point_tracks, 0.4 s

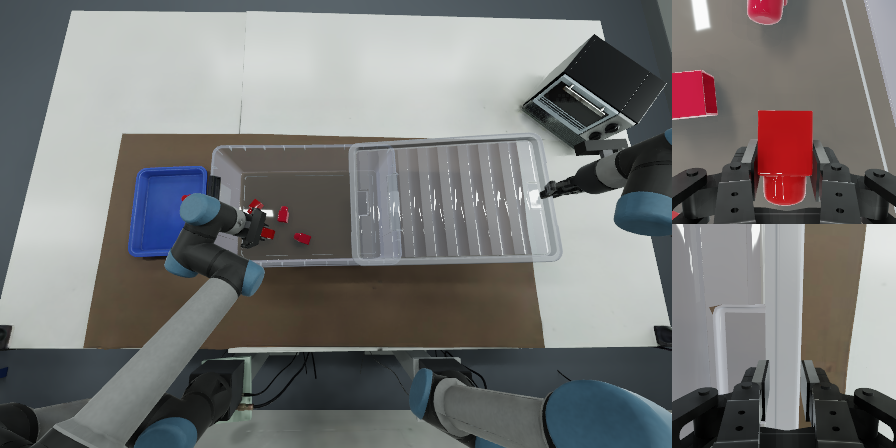R 616 -87 660, 5 17 98, 100 -4 -4, 20. L -253 29 803, 23 22 95, -22 96 -17, 30. Camera 863, 2 -17 -99
0: (596.3, 178.0, 0.542)
1: (544.5, 193.7, 0.661)
2: (558.9, 193.1, 0.659)
10: (242.1, 224.6, 0.689)
11: (261.2, 239.2, 0.798)
12: (265.2, 225.4, 0.807)

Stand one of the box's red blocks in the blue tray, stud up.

0: (596.1, 178.0, 0.542)
1: (547.9, 193.6, 0.661)
2: (555.3, 193.3, 0.660)
10: (237.6, 220.0, 0.671)
11: (259.4, 231.3, 0.783)
12: (260.7, 225.5, 0.787)
